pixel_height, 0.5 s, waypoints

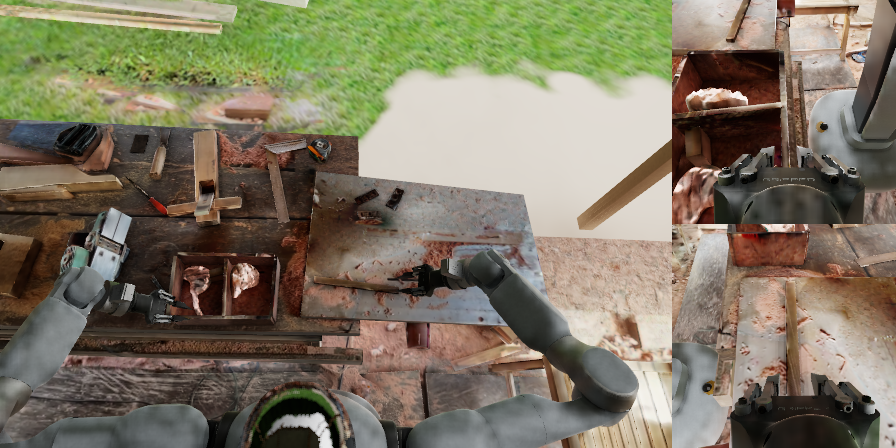R 215 1224 385, -65 75 11, 11 -5 99, 37. L -397 1196 286, 63 78 0, -3 3 -100, 27. Camera 1321, 2 90 43, 100 -2 0

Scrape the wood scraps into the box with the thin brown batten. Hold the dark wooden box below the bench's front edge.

done
